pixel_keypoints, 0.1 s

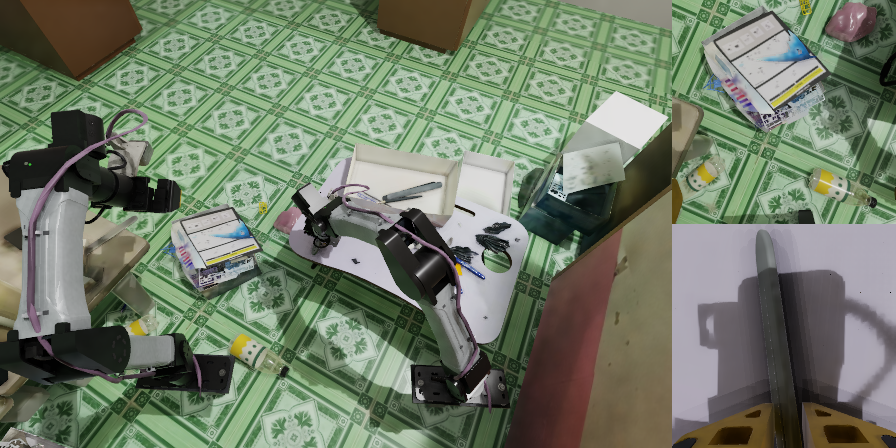R -39 20 1021, -9 12 99, 90 44 3, 12. L -374 -51 722, 5 8 100, 100 4 -5, 94. Camera 896, -1 -52 -85

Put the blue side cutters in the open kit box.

R486502500478504500485510501 L273445500
